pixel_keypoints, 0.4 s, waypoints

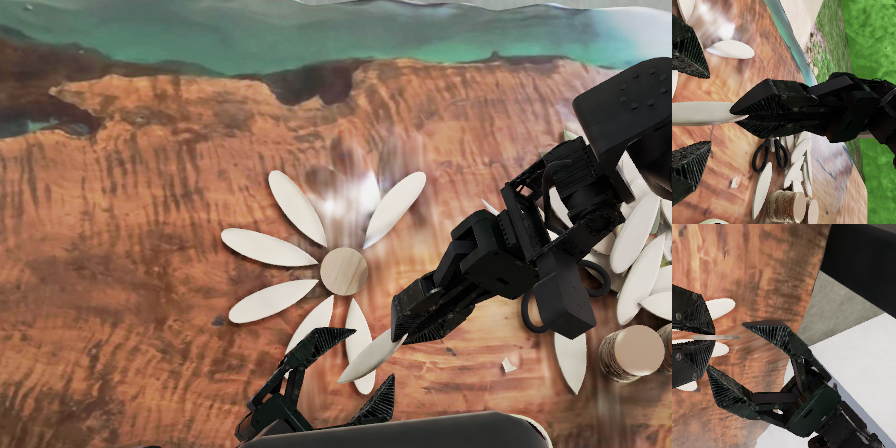R 68 114 1086, -65 60 47, -75 -38 -55, 4. L 38 138 1094, 67 -54 51, 65 76 -4, 59. Camera 1187, 0 -16 -99

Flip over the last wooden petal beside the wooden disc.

R643563499566657501558664497 L459799502563737501511646501
